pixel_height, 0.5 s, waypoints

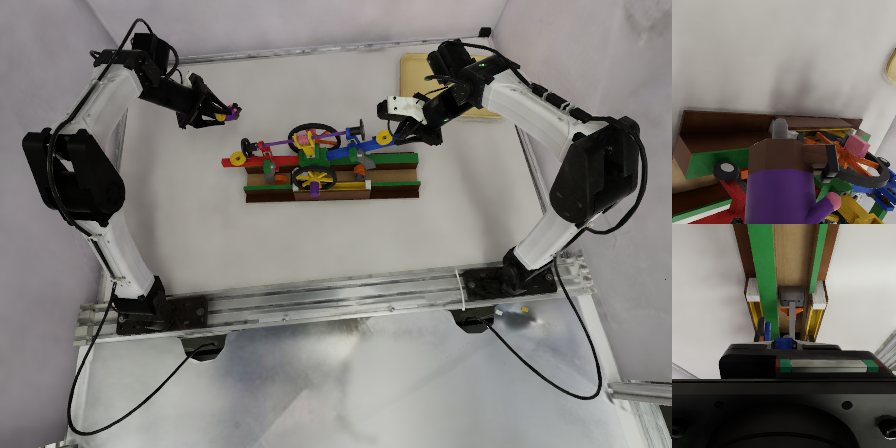R 131 713 477, -60 80 -1, 2 0 -100, 14. L -273 719 548, 65 74 15, 66 -65 37, 29. Camera 885, -1 93 36, 100 2 0

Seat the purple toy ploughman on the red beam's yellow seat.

R399140168500500501495 L221136204419415500494
